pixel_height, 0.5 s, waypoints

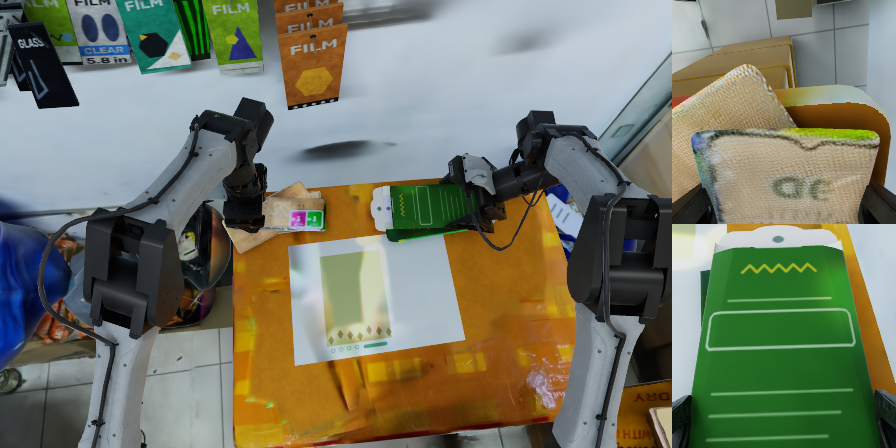R 209 806 409, -76 65 -1, -3 -1 100, 89. L -158 825 401, 1 100 -2, -2 2 100, 70. Camera 843, 0 91 41, 100 0 0

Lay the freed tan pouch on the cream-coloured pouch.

R448207029498499502497 L253211020501500500498
